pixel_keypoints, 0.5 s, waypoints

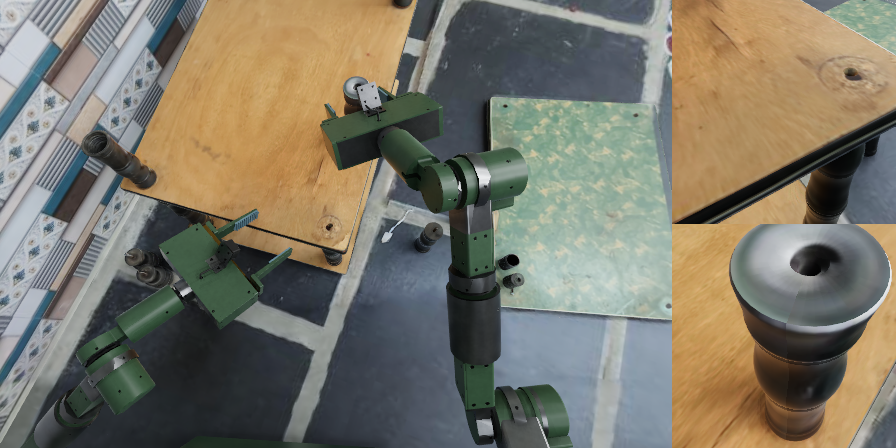R 33 -198 594, -26 -57 78, 94 -33 7, 85. L -118 20 619, 70 -52 49, 67 70 -23, 86. Base. Camera 1009, -4 -29 -96

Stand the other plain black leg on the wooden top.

R567385459500364461561323466 L371578500 B500500498
